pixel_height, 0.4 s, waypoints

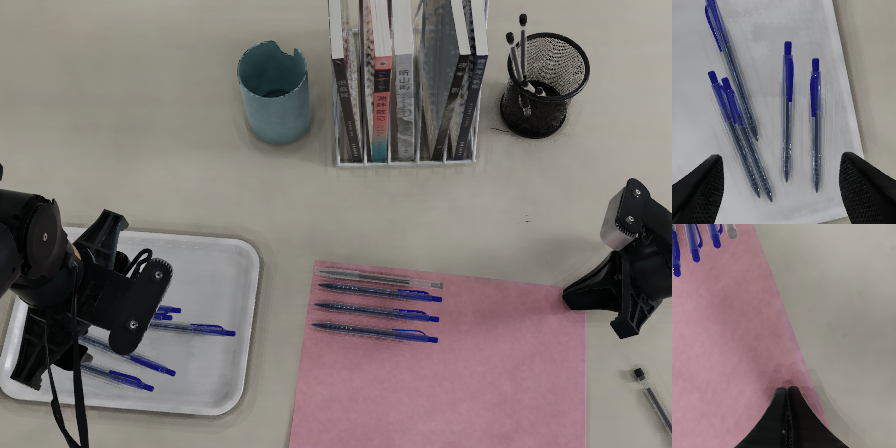R 240 839 283, -69 72 -4, 41 44 80, 0. L -245 745 230, 1 100 1, -38 1 -93, 63. Camera 853, -2 92 40, 100 2 0

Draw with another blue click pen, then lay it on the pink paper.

R579297010500500498500 L091324110499501502501
